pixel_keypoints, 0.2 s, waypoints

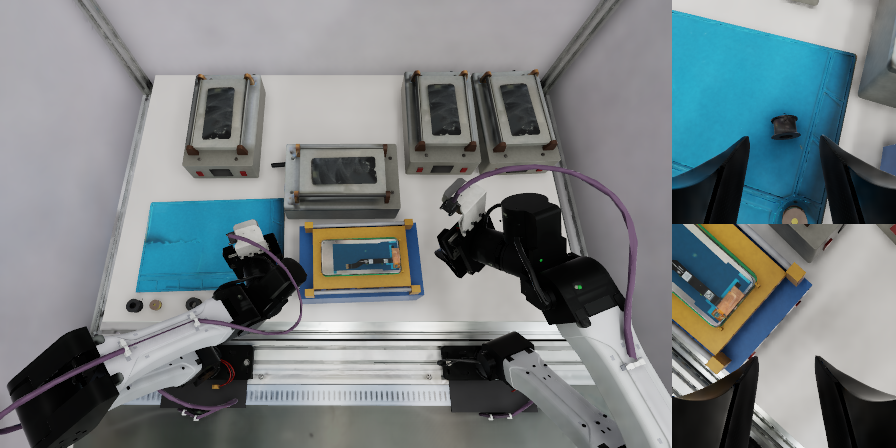R 211 37 677, -49 -24 84, 71 -66 23, 45. L -180 50 807, -30 -68 67, 95 -30 11, 54. Camera 844, 0 -34 -94

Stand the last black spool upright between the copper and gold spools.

R666560500599548499623511501 L429593515438523514404539514
